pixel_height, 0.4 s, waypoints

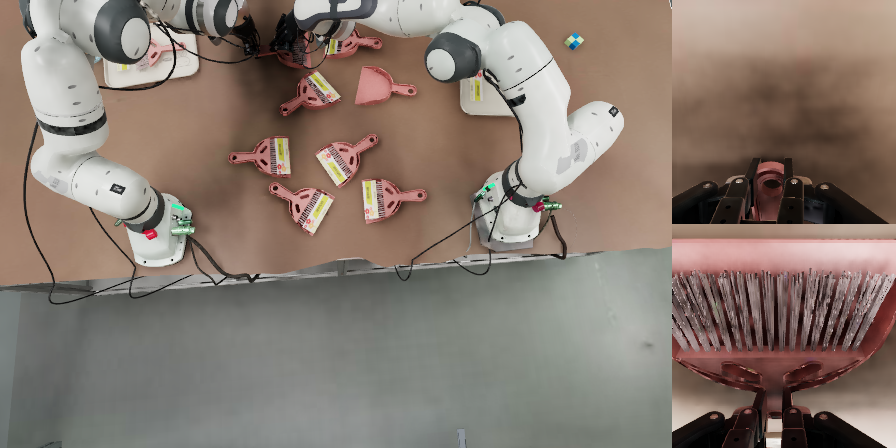R -213 1126 848, -67 74 -8, 12 0 -99, 17. L -272 1144 842, 14 99 2, -9 0 100, 24. Camera 1161, -1 98 22, 100 1 0

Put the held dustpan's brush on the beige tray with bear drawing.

R273041063500500500483 L257052017500500500476
